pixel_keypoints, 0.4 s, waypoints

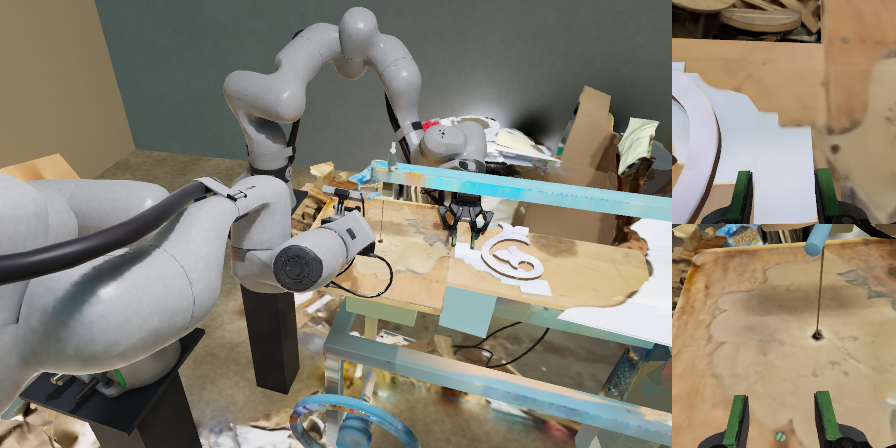R 30 29 941, 25 -10 96, 96 17 -23, 38. L 316 47 1076, -17 91 -37, -98 -11 17, 36. Camera 652, 0 -83 -56

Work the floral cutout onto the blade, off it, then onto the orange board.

R500532500500516501528523499 L626455517617516517626518521
